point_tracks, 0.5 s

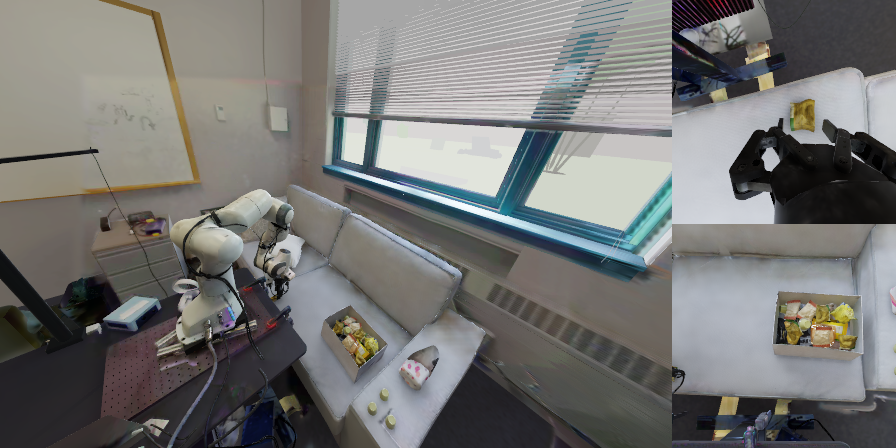R -394 470 1316, -26 90 36, -41 -44 80, 68. Camera 1075, 6 -89 -45
0: (280.0, 280.0, 1.273)
1: (278.2, 299.1, 1.281)
2: (276.0, 289.6, 1.351)

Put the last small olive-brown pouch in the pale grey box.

0: (279.9, 282.6, 1.287)
1: (278.5, 301.5, 1.296)
2: (275.9, 292.0, 1.365)
